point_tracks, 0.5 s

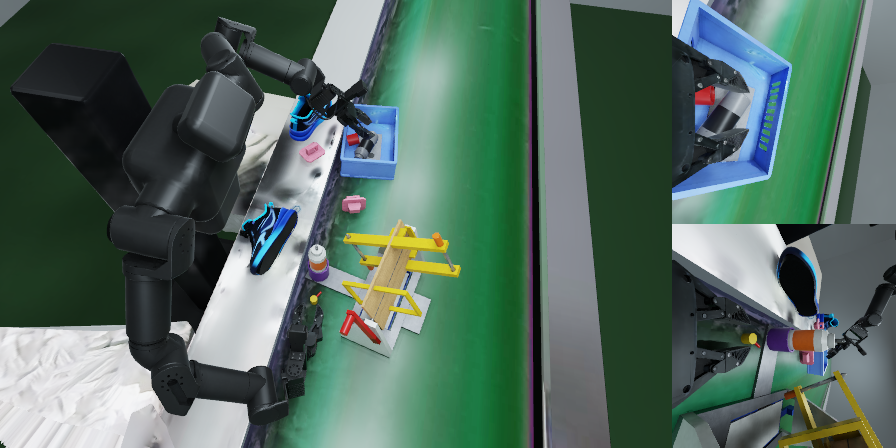R -73 258 1243, 10 -59 80, 99 8 -6, 40. L 128 -352 1513, 70 30 65, 11 85 -51, 65. Camera 1197, -1 -52 -86
0: (305.9, 340.4, 1.147)
1: (302.5, 307.2, 1.245)
2: (321.7, 309.1, 1.241)
10: (348.5, 114.4, 1.435)
11: (372.2, 138.1, 1.491)
12: (368.7, 121.4, 1.535)

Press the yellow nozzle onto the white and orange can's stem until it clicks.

0: (307.7, 335.0, 1.165)
1: (304.0, 302.5, 1.262)
2: (322.6, 304.1, 1.259)
10: (348.5, 114.4, 1.435)
11: (372.2, 138.2, 1.491)
12: (368.7, 121.4, 1.535)
